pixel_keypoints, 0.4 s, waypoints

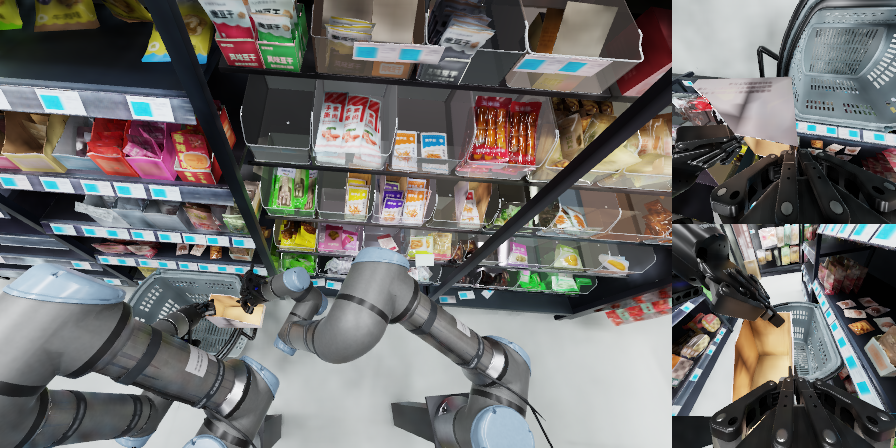R -353 282 1026, -77 37 52, 4 -79 62, 2. L -442 278 984, 14 -10 99, -99 5 14, 2. Camera 1629, 4 -52 -85

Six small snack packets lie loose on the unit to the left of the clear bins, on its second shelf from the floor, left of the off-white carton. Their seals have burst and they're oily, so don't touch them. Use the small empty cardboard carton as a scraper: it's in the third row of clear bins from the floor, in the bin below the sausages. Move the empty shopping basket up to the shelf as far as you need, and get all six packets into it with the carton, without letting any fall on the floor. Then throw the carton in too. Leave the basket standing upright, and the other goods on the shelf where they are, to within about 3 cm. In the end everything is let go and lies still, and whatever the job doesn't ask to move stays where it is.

R425603500403622494406606506 L354639500374617499378617501
